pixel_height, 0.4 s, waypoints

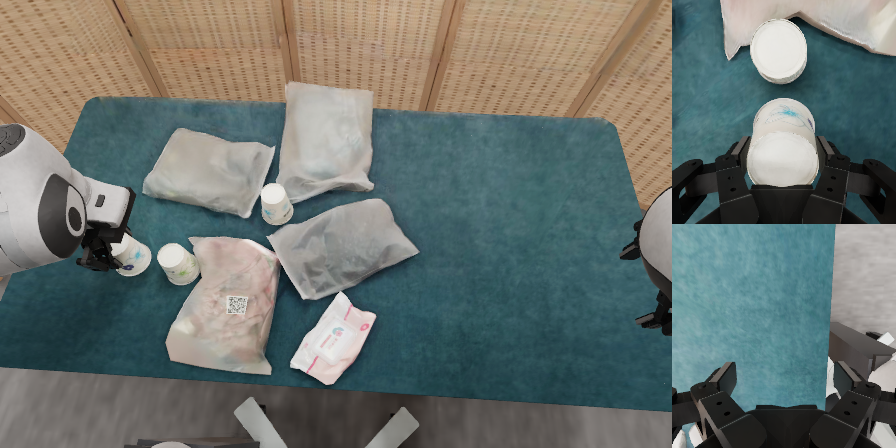R 405 546 177, 0 100 0, -7 0 -100, 85. L -415 743 320, 0 100 0, -6 0 -100, 56. Camera 859, 0 89 45, 100 0 0

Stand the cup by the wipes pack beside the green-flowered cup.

R637288313 L127252089500500500499
